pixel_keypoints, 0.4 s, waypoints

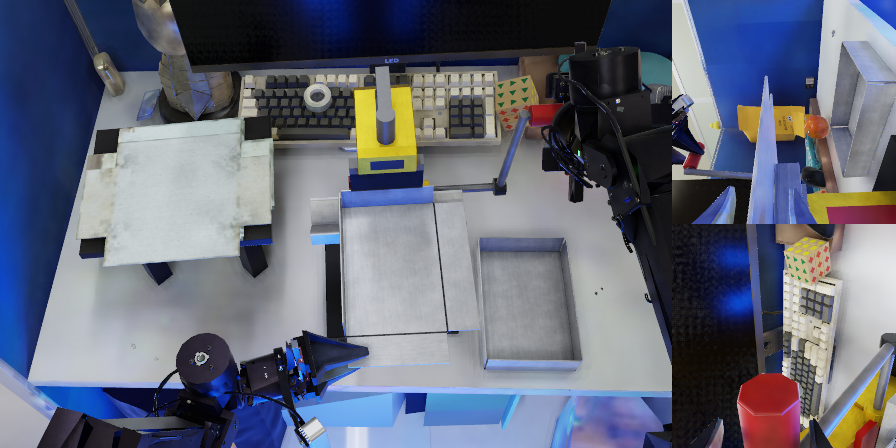R 258 -130 866, 2 -33 94, 6 94 33, 40. L 28 163 910, 98 -20 5, 7 52 85, 26. Camera 1011, -7 -52 -85

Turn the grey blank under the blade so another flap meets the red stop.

R750367504720295503719377504 L427729500524706498522688502
